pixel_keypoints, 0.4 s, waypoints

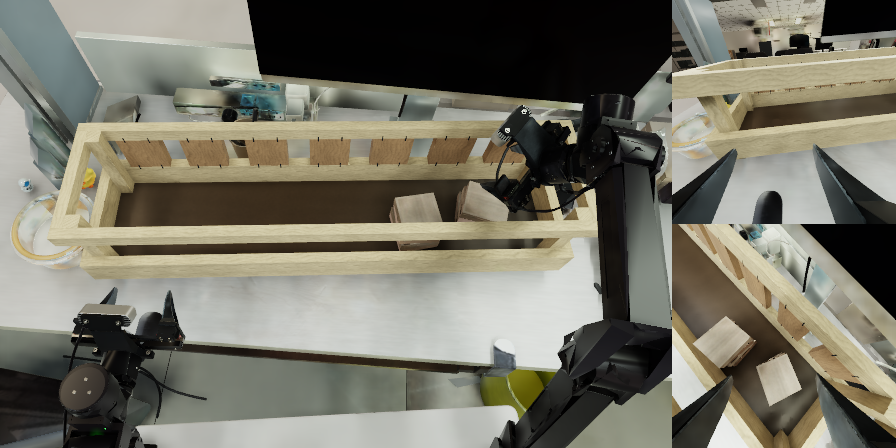R 286 -97 810, -45 -7 89, 64 -72 27, 87. L -321 121 777, 4 -81 58, 100 5 1, 87. Camera 892, 3 -46 -89

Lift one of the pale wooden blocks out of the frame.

R715394561649458544669392558 L285716500
